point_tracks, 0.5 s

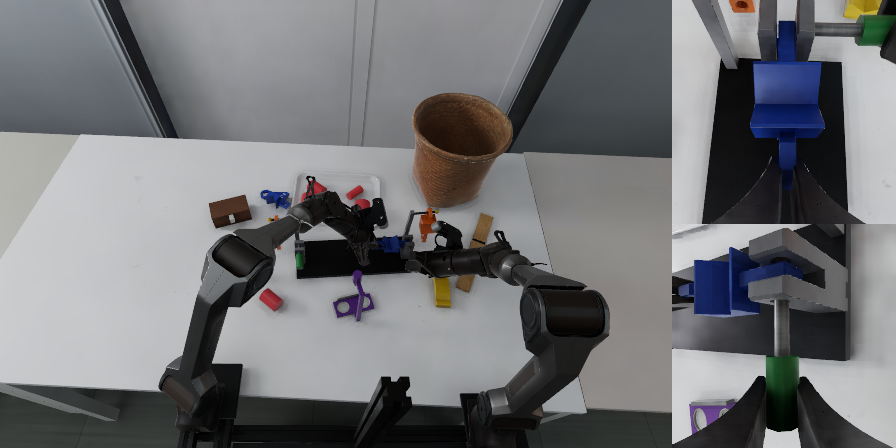R 193 104 977, -60 15 78, 78 30 55, 17. L 99 54 1010, 57 42 71, 9 83 -56, 8. Camera 937, 2 -56 -83
0: (454.6, 262.3, 0.883)
1: (408.7, 264.3, 0.967)
2: (419.0, 267.9, 0.987)
10: (348.9, 225.6, 0.925)
11: (375.4, 249.6, 1.002)
12: (373.8, 240.4, 1.018)

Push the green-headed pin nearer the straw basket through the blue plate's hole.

0: (454.6, 262.3, 0.883)
1: (409.1, 264.4, 0.967)
2: (418.7, 267.7, 0.986)
10: (351.5, 224.1, 0.917)
11: (378.6, 246.6, 0.995)
12: (377.5, 239.8, 1.006)
